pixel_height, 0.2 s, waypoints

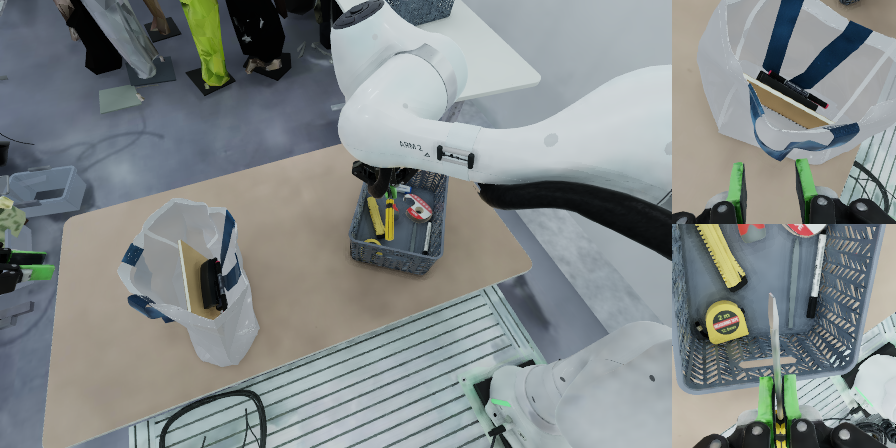R 110 529 397, 25 97 -3, 96 -26 -12, 4. L -455 435 187, 47 81 36, 77 -17 -62, 33. Camera 774, -1 86 51, 100 1 0

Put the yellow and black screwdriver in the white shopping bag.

R376185282506492504496 L039265339500500500501
